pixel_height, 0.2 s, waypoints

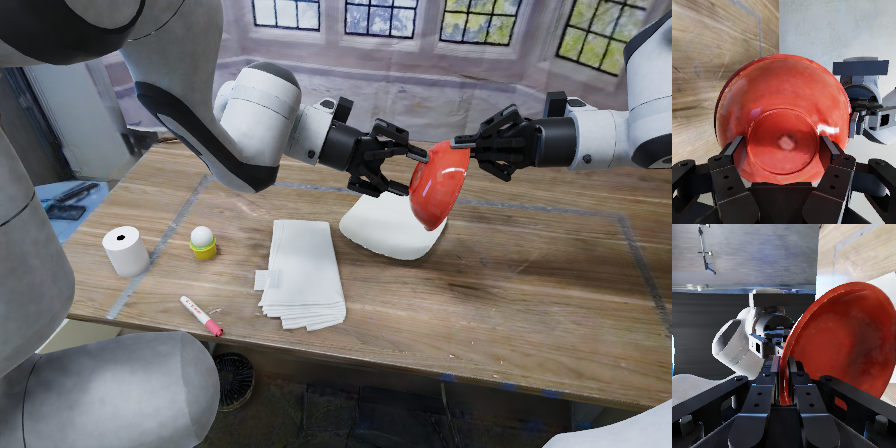R 200 386 603, -98 15 16, 15 99 -3, 7. L 125 441 608, 94 31 -15, 31 -95 -5, 64. Camera 703, 0 67 74, 100 0 0

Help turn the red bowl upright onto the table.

R452144323495501470493 L410180251495501468460
